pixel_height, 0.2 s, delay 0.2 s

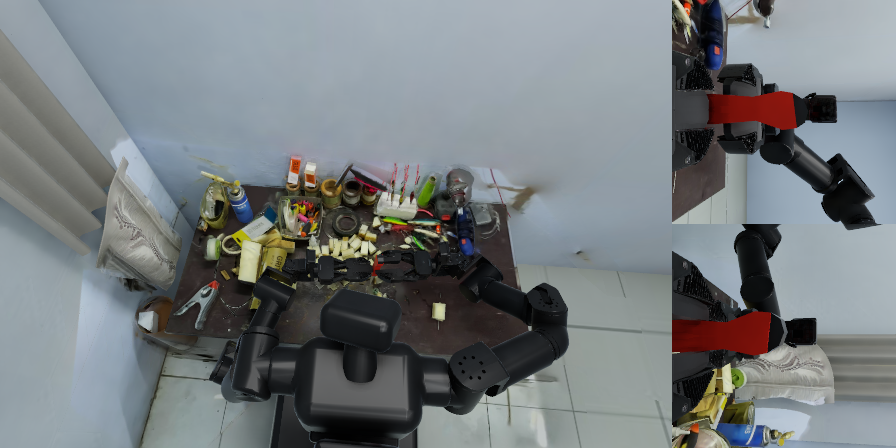R 145 1123 473, -100 1 -3, -3 0 100, 26. L 113 1141 472, 100 0 3, 3 2 -100, 0. Camera 1336, 1 87 49, 100 -1 0

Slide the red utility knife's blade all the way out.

R379267214500500500474 L368272178499500501500
